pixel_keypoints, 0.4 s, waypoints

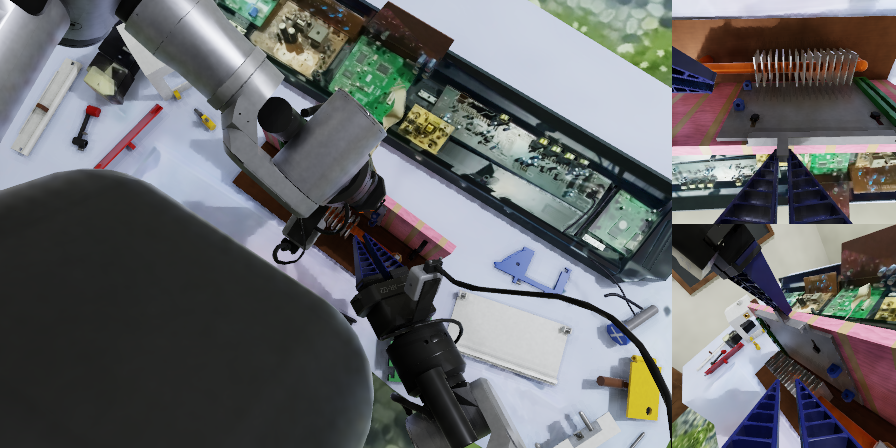R 40 24 851, -41 -84 36, 84 -19 52, 16. L 23 -66 836, 11 4 99, -79 -60 11, 10. Camera 989, 0 -18 -98

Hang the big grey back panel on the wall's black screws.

R562631500515528499537521501 L508418508511429506522441507
